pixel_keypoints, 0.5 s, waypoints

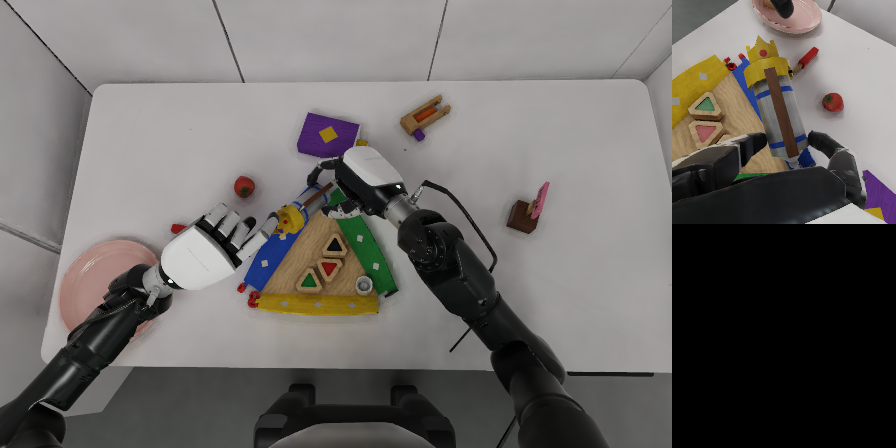R -28 -45 796, -69 38 62, -42 -90 8, 40, tips -12 124 171, -10 186 169, -14 119 104, -35 126 109, -55 129 107. L -114 -5 701, 54 -60 59, 68 -10 -73, 45, tips 3 117 176, 1 185 172, 10 120 106, 31 124 110, 49 127 105. Camera 849, -3 -32 -95

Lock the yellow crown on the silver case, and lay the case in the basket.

R513407492486479512479465511t500499500i500500500 L369573500439491496412498503t500501500
